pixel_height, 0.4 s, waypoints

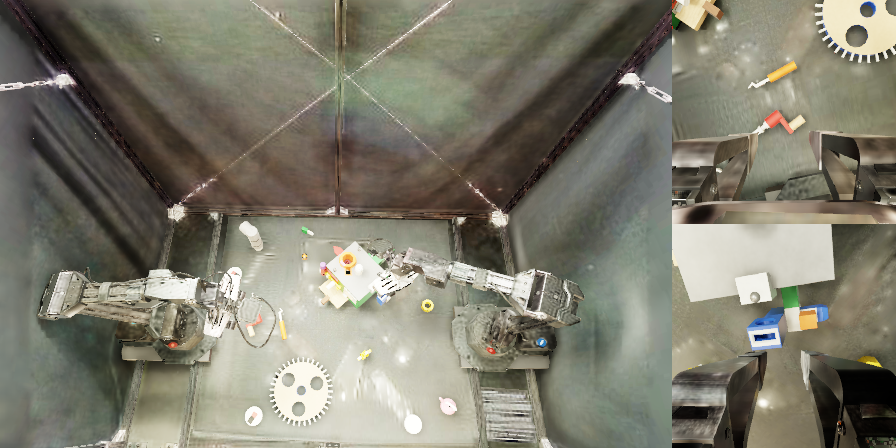R 170 1105 328, -11 99 -6, 84 12 53, 25. L -249 1016 238, 28 96 0, -25 7 -97, 40. Camera 1250, 1 90 44, 100 -1 0

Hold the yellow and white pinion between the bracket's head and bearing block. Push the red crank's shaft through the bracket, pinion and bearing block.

R386311135467557518501 L249313116517564515501
